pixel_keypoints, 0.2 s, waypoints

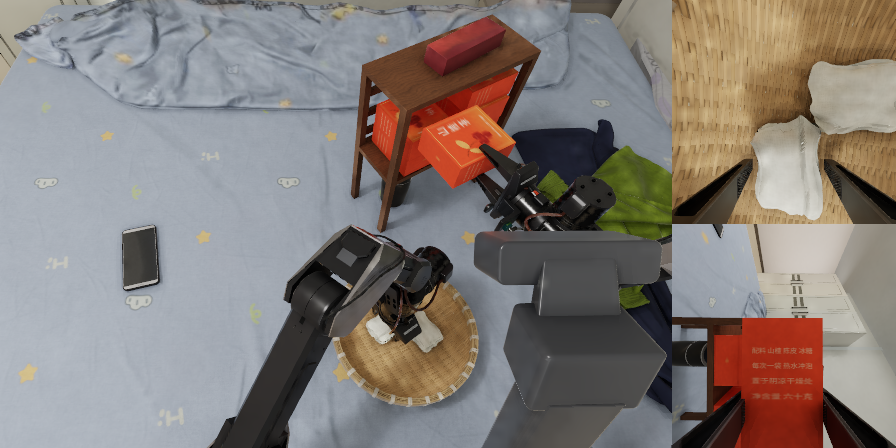R 243 -104 721, -53 -73 44, 2 -53 -85, 49. L 103 203 876, -8 51 86, 58 72 -38, 62. Camera 876, 2 -53 -85

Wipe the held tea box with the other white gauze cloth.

R685466522631401493636386546 L564612480567670482539617484
